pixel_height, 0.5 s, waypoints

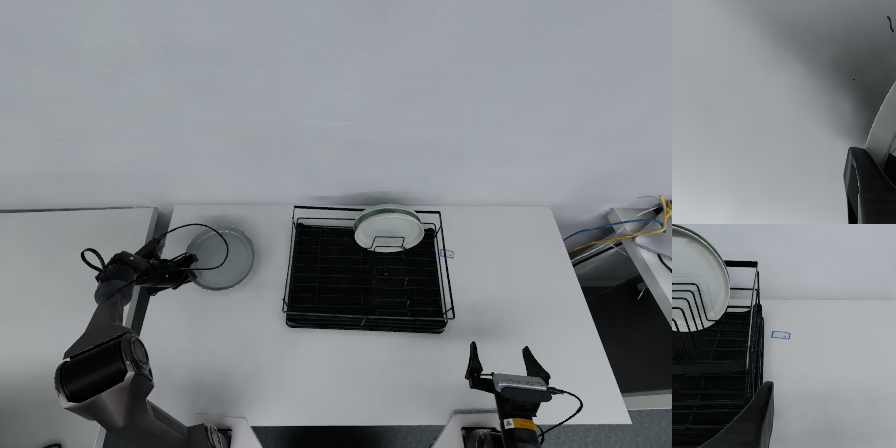R 355 745 123, 12 27 96, 99 -7 -10, 98. L -365 845 324, 23 92 31, 78 -36 50, 4. Camera 909, 1 87 50, 100 -2 0

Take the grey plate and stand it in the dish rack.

R500322264486472480486 L199256172547508527496
